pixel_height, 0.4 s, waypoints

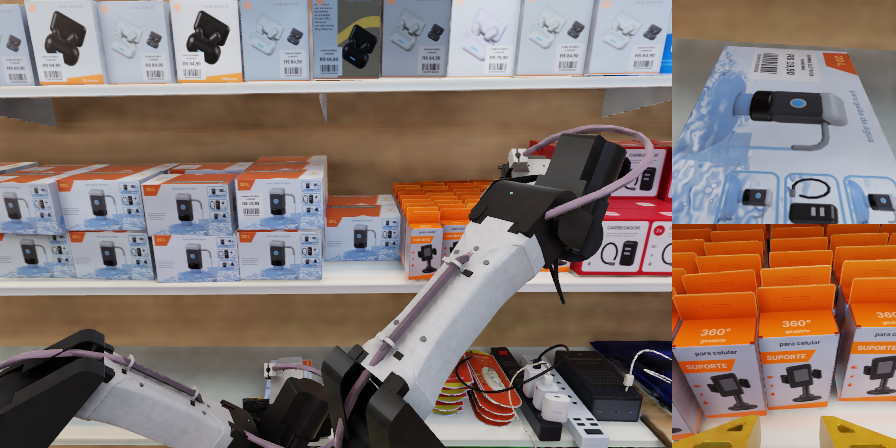R 244 173 598, 2 25 97, 100 1 -2, 22. L -86 507 655, -6 25 97, 100 -3 7, 93. Camera 577, 0 26 96, 100 0 0

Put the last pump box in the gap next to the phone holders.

R505229404500500500499 L288405062498501503501
